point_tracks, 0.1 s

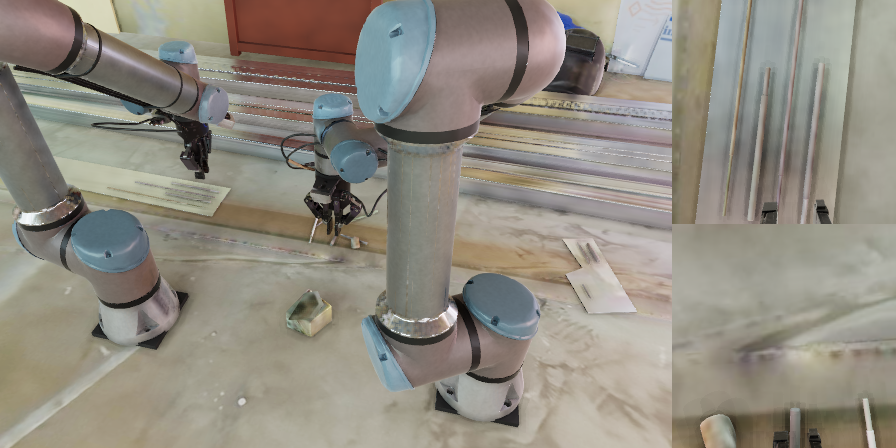R -6 10 1147, 0 76 65, -95 -20 24, 13. L -339 -134 1263, 1 76 65, 20 -64 75, 24. Camera 795, 0 -76 -65
0: (333.3, 186.4, 1.069)
1: (340.5, 229.9, 1.143)
2: (326.7, 227.0, 1.151)
10: (193.2, 129.4, 1.185)
11: (205.7, 166.4, 1.279)
12: (198.8, 176.2, 1.246)

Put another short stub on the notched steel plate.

0: (332.9, 192.8, 1.076)
1: (340.1, 235.7, 1.150)
2: (326.6, 232.8, 1.158)
10: (193.2, 129.4, 1.185)
11: (205.7, 166.4, 1.279)
12: (198.8, 176.1, 1.246)
